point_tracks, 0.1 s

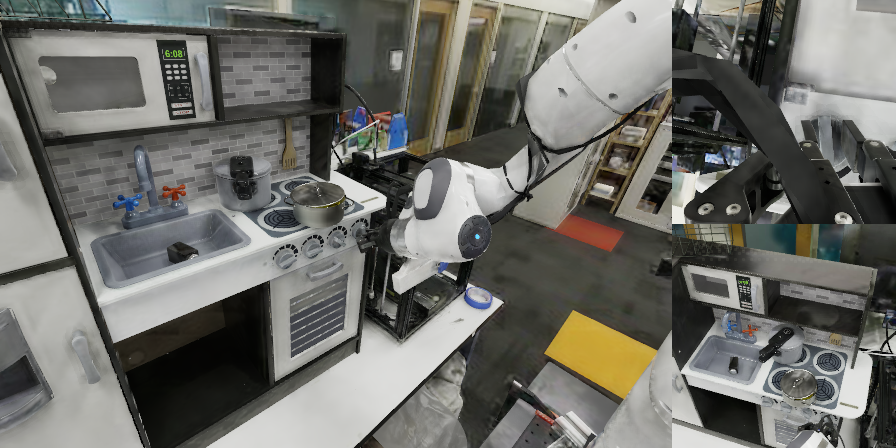R 72 29 866, -43 3 90, -84 36 -41, 25. Camera 904, 5 -87 -48
0: (394.0, 236.3, 0.758)
1: (372.8, 232.6, 0.876)
2: (357.9, 239.5, 0.857)

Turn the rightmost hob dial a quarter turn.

0: (394.0, 236.3, 0.758)
1: (368.7, 234.5, 0.871)
2: (362.1, 237.5, 0.862)
